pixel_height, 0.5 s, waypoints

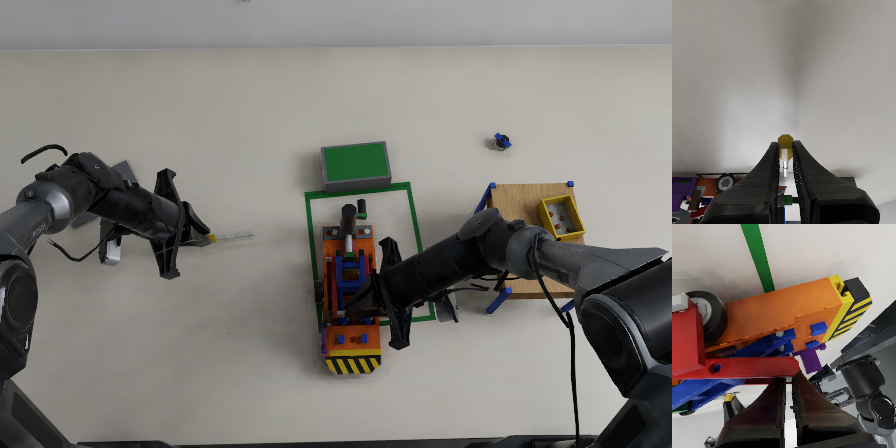R 29 783 214, -72 67 -20, 2 -27 -96, 6. L -208 799 334, 46 89 6, -15 1 99, 12. Camera 850, 0 91 41, 100 0 0

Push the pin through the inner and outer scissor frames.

R356310067500500500494 L269279070502512495488
